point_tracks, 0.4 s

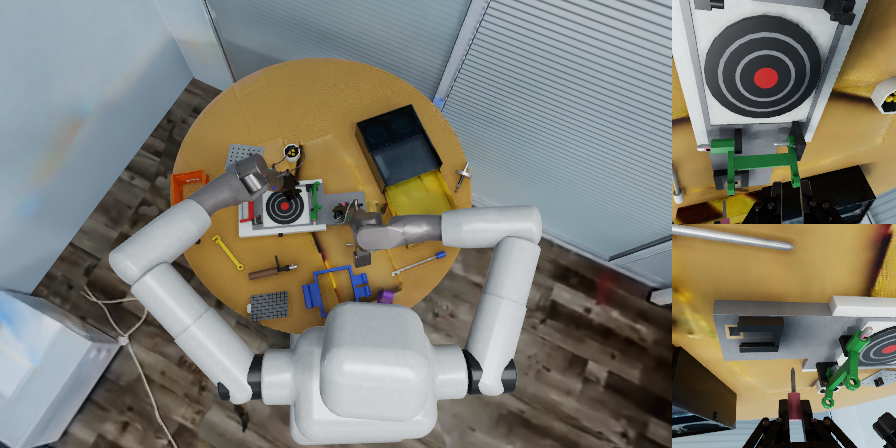R 23 -54 1183, -21 -28 93, -97 19 -16, 11. L -117 -110 1189, 35 3 94, -28 -95 13, 16. Camera 1227, 0 -31 -95
0: (353.8, 216.8, 1.070)
1: (348.6, 205.1, 1.185)
2: (338.5, 207.0, 1.180)
10: (277.6, 182.4, 1.076)
11: (295.5, 181.8, 1.191)
12: (298.7, 193.1, 1.186)

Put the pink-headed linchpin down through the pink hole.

0: (338.7, 226.0, 1.079)
1: (330.4, 211.1, 1.189)
2: (324.2, 213.4, 1.185)
10: (277.7, 182.5, 1.076)
11: (295.6, 181.9, 1.191)
12: (298.8, 193.2, 1.186)
